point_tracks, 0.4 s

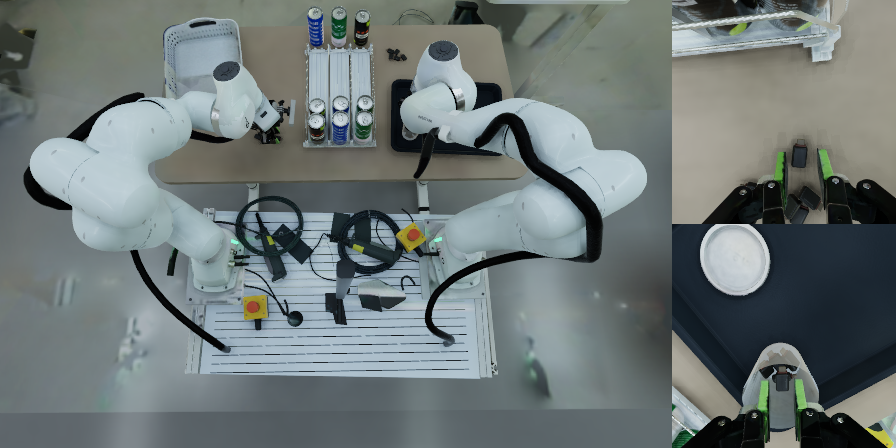R 249 -320 1197, 0 25 97, 81 57 -14, 21. L -201 -294 1237, 19 24 95, -2 97 -24, 31. Camera 1151, 0 -24 -97
0: (421.7, 104.1, 1.080)
1: (408.0, 121.5, 1.199)
2: (418.7, 128.2, 1.194)
10: (261.9, 117.3, 1.122)
11: (275.1, 142.9, 1.230)
12: (276.0, 128.9, 1.243)

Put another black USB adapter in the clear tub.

0: (422.9, 100.2, 1.064)
1: (407.9, 117.6, 1.184)
2: (420.8, 125.7, 1.177)
10: (262.2, 118.2, 1.129)
11: (275.7, 139.3, 1.241)
12: (276.2, 133.9, 1.245)
